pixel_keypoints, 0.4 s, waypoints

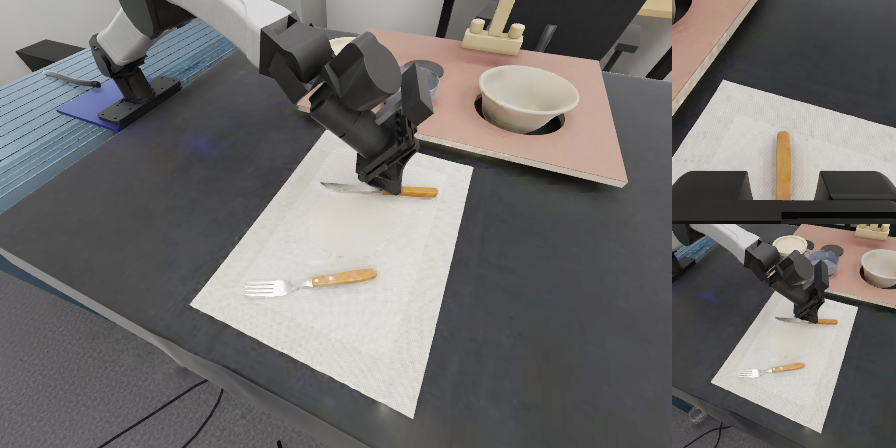R 101 -65 486, 76 44 47, -10 80 -59, 12. Camera 373, -2 -59 -81

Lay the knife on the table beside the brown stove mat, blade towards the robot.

R505385499556437494557450508
